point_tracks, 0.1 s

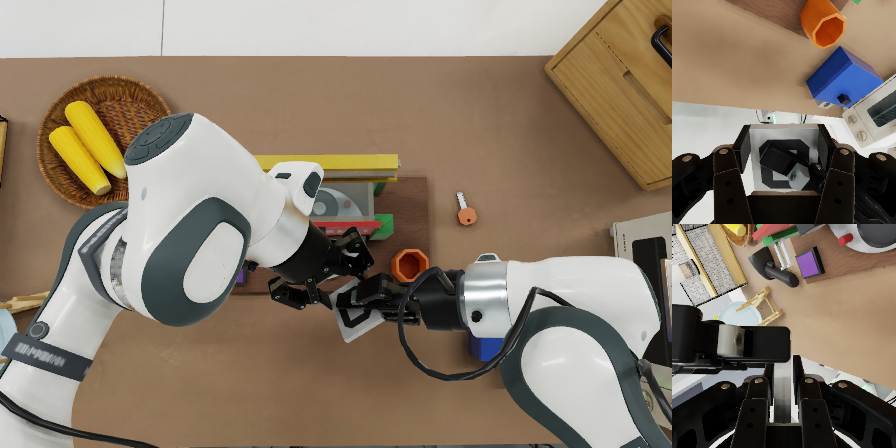R 18 111 605, -86 12 49, 48 49 73, 18. L 16 95 611, 49 49 72, 82 -54 -19, 60. Camera 870, -1 -13 -99
0: (431.7, 300.6, 0.546)
1: (342.4, 298.5, 0.591)
2: (354.7, 307.9, 0.618)
10: (300.9, 253.6, 0.525)
11: (370.7, 276.5, 0.604)
12: (324.3, 305.1, 0.619)

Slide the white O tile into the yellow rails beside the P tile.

0: (431.7, 300.6, 0.546)
1: (345.4, 300.7, 0.597)
2: (352.0, 305.8, 0.612)
10: (300.9, 253.6, 0.525)
11: (358.9, 283.7, 0.608)
12: (335.6, 298.1, 0.615)
